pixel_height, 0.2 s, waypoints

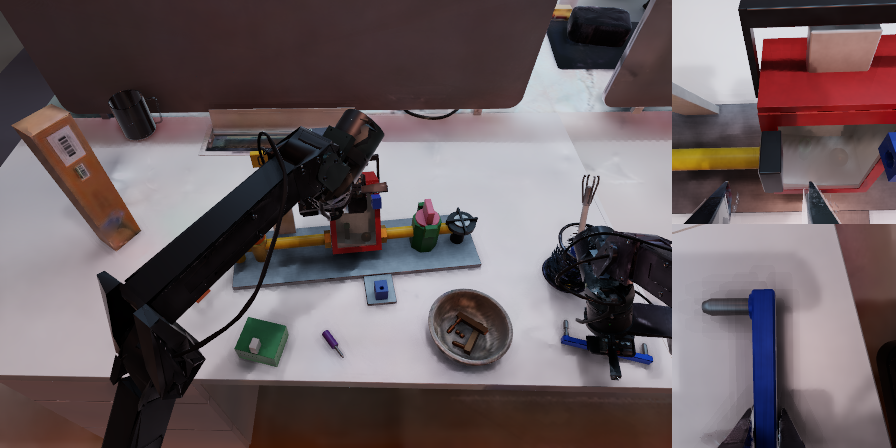R 421 694 289, 37 92 -12, -29 -1 -96, 10. L -26 533 486, -3 83 56, 100 -2 8, 29. Camera 707, -3 77 63, 100 4 0

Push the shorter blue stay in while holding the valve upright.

R608349013501501501490 L332202172499500501501
